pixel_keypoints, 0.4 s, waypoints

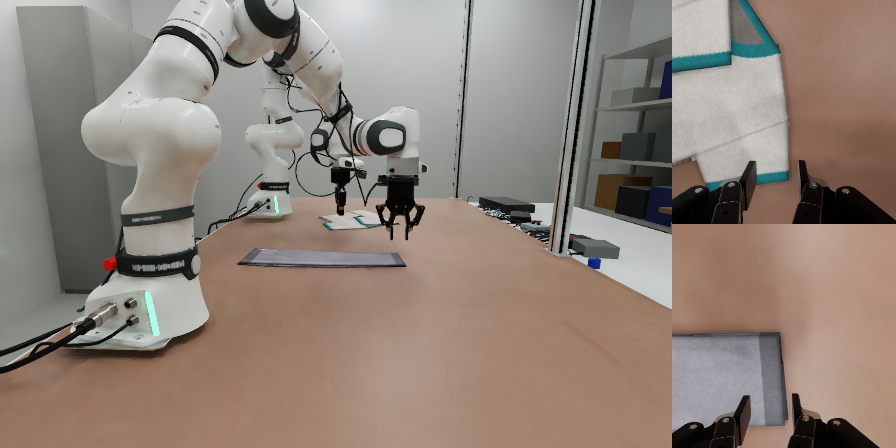R 181 35 1089, 0 98 22, 100 0 -1, 40. L 16 -48 1488, -1 98 22, 12 22 -97, 39. Camera 340, 0 -98 -21

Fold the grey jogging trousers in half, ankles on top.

R565475507555536506573536507 L504437500505484496503480504
